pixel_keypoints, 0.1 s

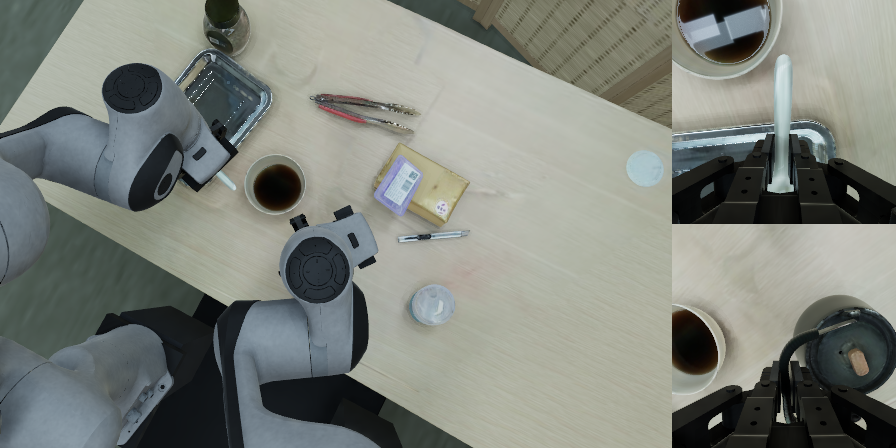R -41 43 857, -7 -2 100, 42 90 5, 7. L -238 -116 911, 1 14 99, -70 71 -9, 11. Camera 1001, 0 -12 -99

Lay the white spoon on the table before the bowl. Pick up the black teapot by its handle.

R486537484481514485485531486 L359411487373441489382430488
